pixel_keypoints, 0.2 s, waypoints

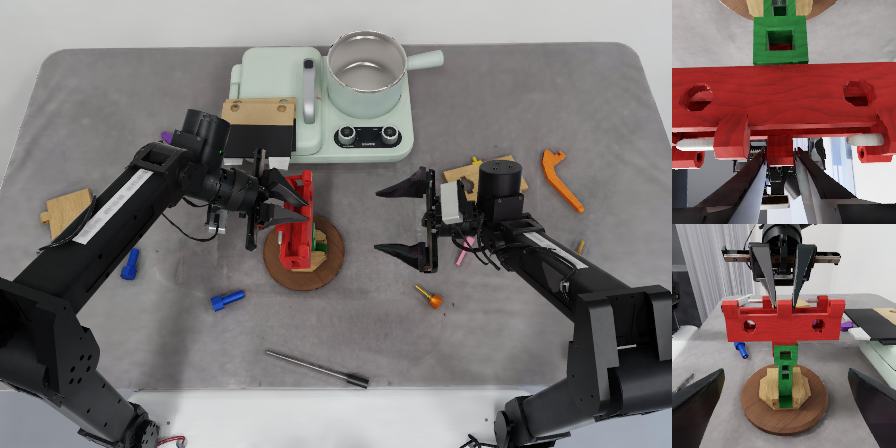R 76 -6 785, -99 2 16, 5 -90 43, 90. L -56 -21 770, 83 25 51, 1 -90 43, 18. Camera 873, 0 -42 -91

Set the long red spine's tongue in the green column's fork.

R622492499546545498547449501 L394447496465457503463505491
